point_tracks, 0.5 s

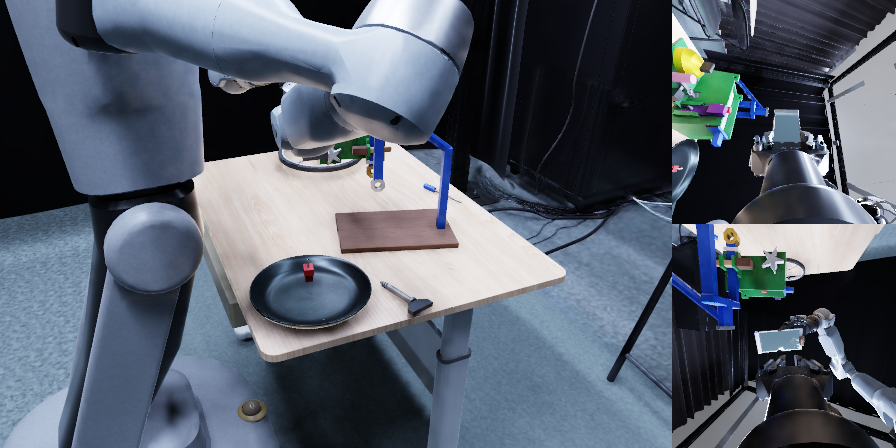R -56 -307 1057, -7 -57 82, -100 9 -2, 21. L -35 -311 1117, 66 13 -74, -10 -96 -25, 66. Camera 628, -1 -87 -49
0: (307.0, 79.2, 0.959)
1: (316.3, 54.0, 1.058)
2: (293.8, 55.9, 1.057)
10: (280.5, 66.5, 1.205)
11: (315.3, 38.5, 1.106)
12: (320.2, 84.8, 1.128)

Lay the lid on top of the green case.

0: (307.0, 79.1, 0.959)
1: (316.3, 54.0, 1.058)
2: (293.8, 55.9, 1.057)
10: (286.9, 60.2, 1.199)
11: (325.0, 30.8, 1.108)
12: (328.7, 69.7, 1.119)
